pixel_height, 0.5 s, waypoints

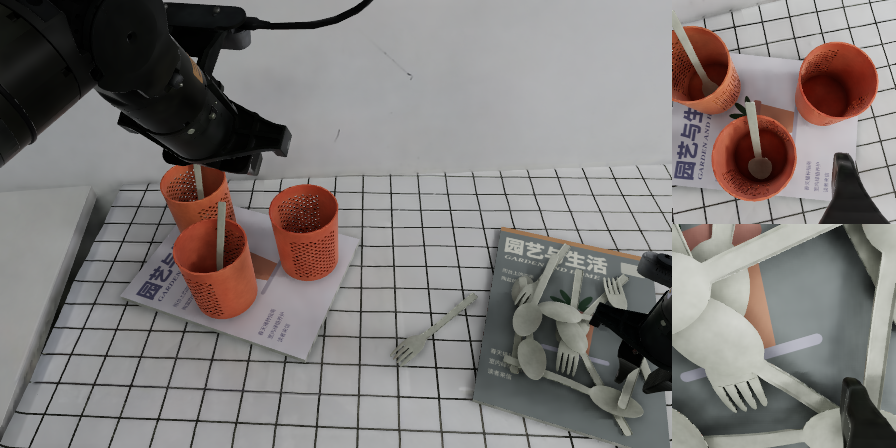R 321 541 243, 0 100 -2, 80 -1 -60, 20. L -108 301 363, 13 85 50, 96 1 -27, 27. Camera 580, -3 74 67, 100 4 0

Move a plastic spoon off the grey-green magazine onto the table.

R630381022501501500501 L237156278500500500499
